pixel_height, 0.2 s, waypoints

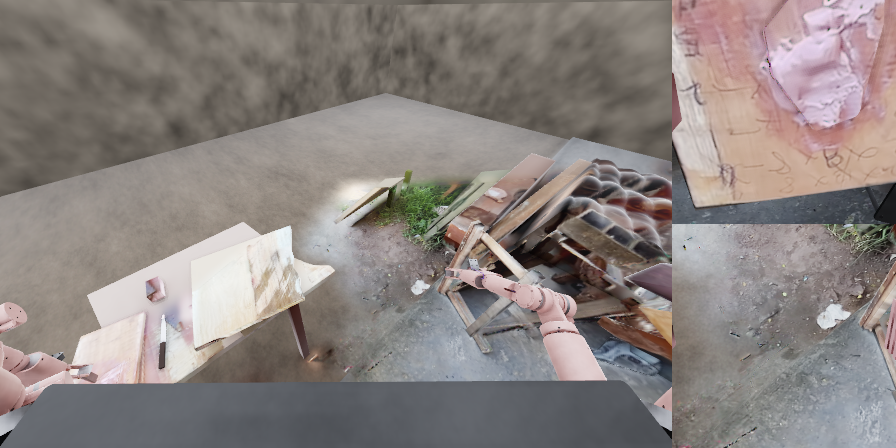R 460 722 520, 1 68 73, 100 -2 1, 81. L -767 815 169, 1 100 0, 95 -1 32, 81. Base. Camera 909, 0 68 73, 100 0 0

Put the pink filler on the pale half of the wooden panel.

R456269188500500500500 L085373102501488501500 B500500500
